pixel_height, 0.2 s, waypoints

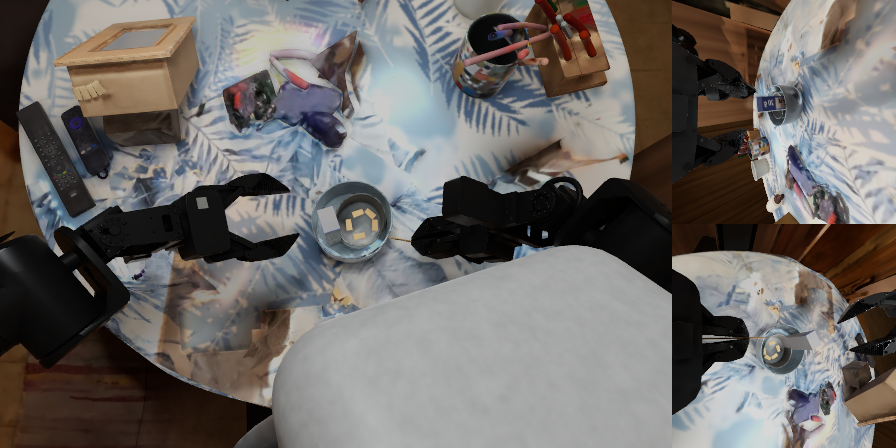R 129 764 136, -55 84 4, 13 4 99, 1. L -66 690 164, 76 59 26, -22 -14 97, 60. Camera 870, 0 98 21, 100 0 0

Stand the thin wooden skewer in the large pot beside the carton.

R398215166501504523499 L247215183511510514501
